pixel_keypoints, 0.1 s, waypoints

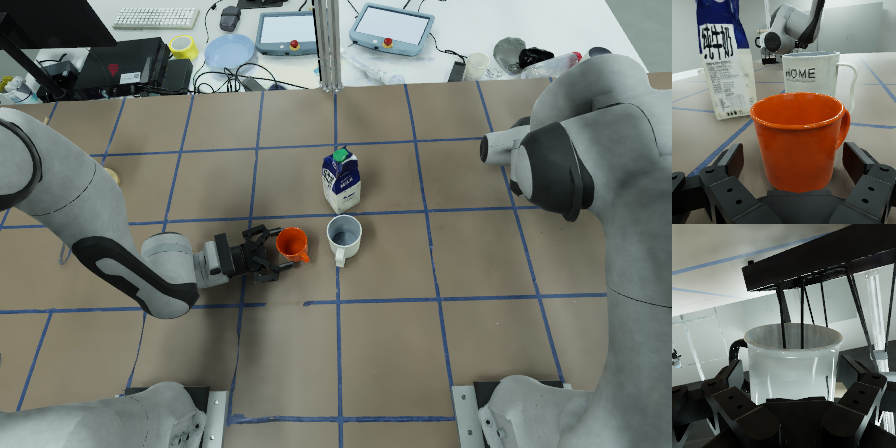R 703 -199 802, 100 -3 2, -3 -97 24, 85. L -126 60 802, 94 -25 25, 33 87 -36, 85. Camera 780, -4 -41 -91

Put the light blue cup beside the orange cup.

R727385503777414502766354504 L367564444424566426411510454
